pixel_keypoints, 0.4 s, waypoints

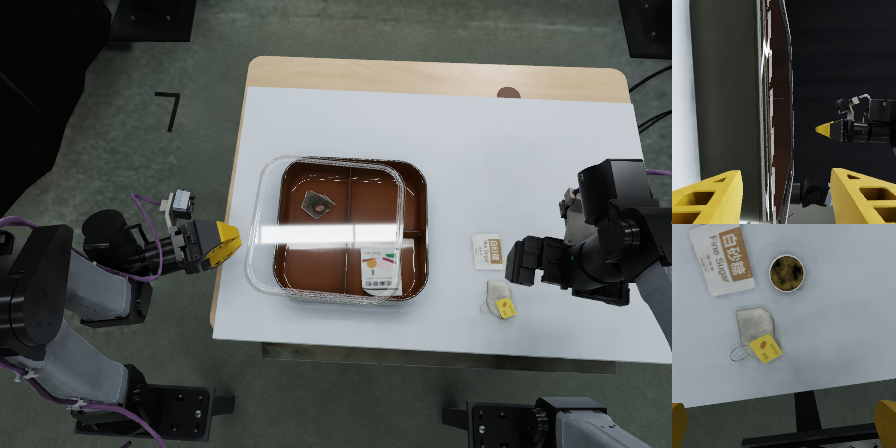R 316 79 671, 1 28 96, 98 20 -7, 92. L -169 22 754, 94 -27 20, 11 -33 -94, 41. Camera 800, 0 -35 -94

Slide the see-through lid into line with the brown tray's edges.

R759557500676569500756594499 L303562460375496502379534493
